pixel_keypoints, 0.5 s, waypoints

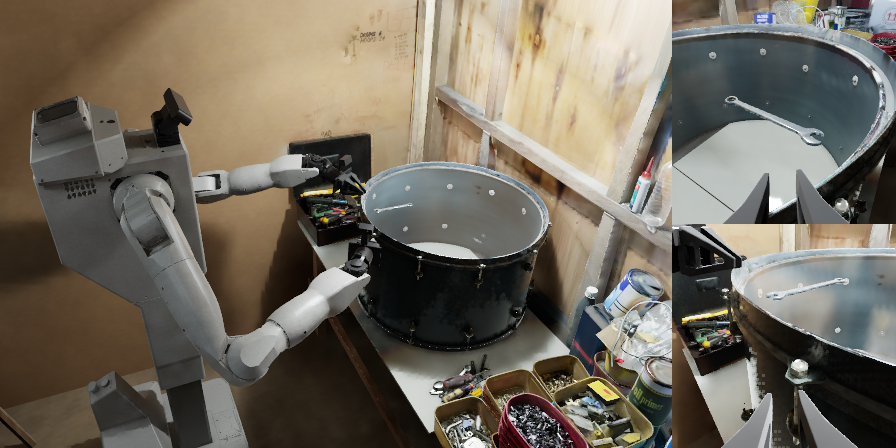R 109 56 1912, 25 -43 87, 97 15 -20, 15. L 92 -115 2093, 81 47 -35, -57 48 -67, 17. Base. Camera 1500, 0 -83 -56

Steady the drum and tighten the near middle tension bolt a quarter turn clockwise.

R526550501527522501541524501 L499430502524456504527451501 B500500500
